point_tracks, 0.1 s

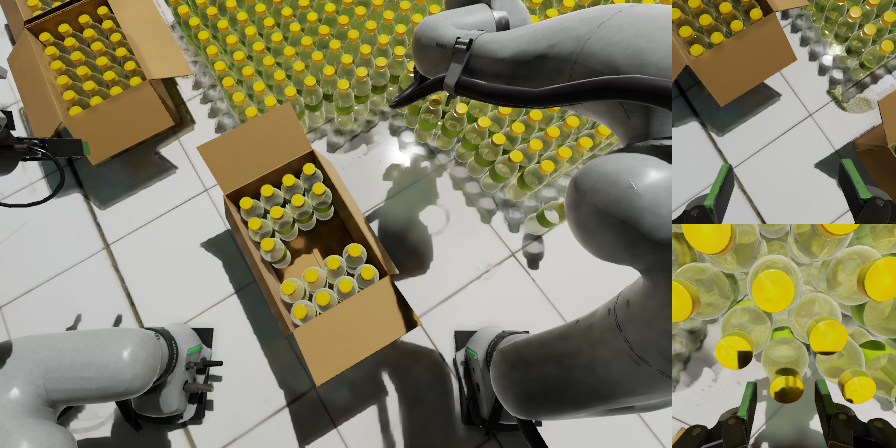R 243 -305 864, 3 31 95, 94 30 -13, 54. L -467 -127 607, 3 -21 98, 100 -1 -4, 91. Camera 929, -4 -28 -96
0: (449.8, 60.4, 0.750)
1: (421.6, 93.6, 0.868)
2: (451.6, 101.3, 0.859)
10: (-8.1, 149.5, 0.490)
11: (92.5, 148.2, 0.605)
12: (28.9, 149.4, 0.609)

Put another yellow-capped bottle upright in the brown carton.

0: (448.1, 65.7, 0.762)
1: (420.7, 96.5, 0.882)
2: (450.3, 104.2, 0.873)
